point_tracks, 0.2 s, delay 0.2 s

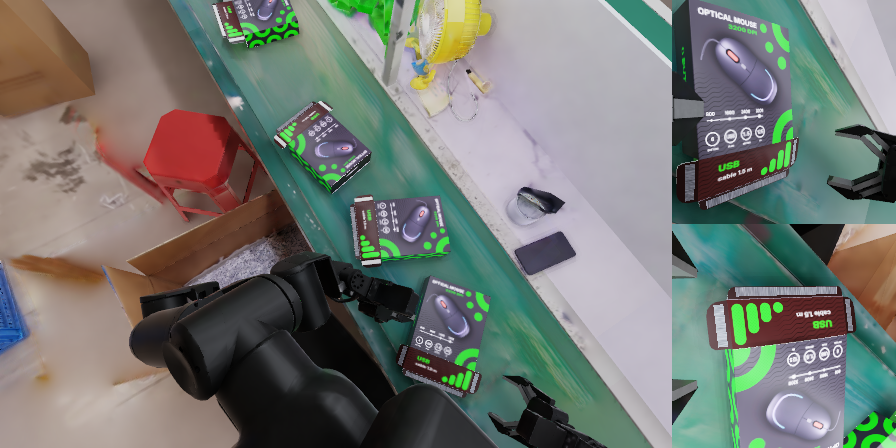R 356 375 737, -39 -7 92, 44 -89 12, 75. L 158 203 763, 70 48 53, -40 88 -27, 0. Camera 920, 0 -30 -95
0: (555.1, 431.9, 0.627)
1: (492.2, 418.2, 0.731)
2: (508.9, 376.4, 0.743)
10: (372.3, 294.9, 0.699)
11: (405.1, 318.9, 0.760)
12: (408.2, 310.5, 0.766)

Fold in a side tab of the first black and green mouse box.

0: (550.9, 420.1, 0.634)
1: (491.1, 413.0, 0.737)
2: (502.8, 369.6, 0.751)
10: (376.4, 297.9, 0.699)
11: (407.4, 323.9, 0.759)
12: (410.9, 315.6, 0.764)
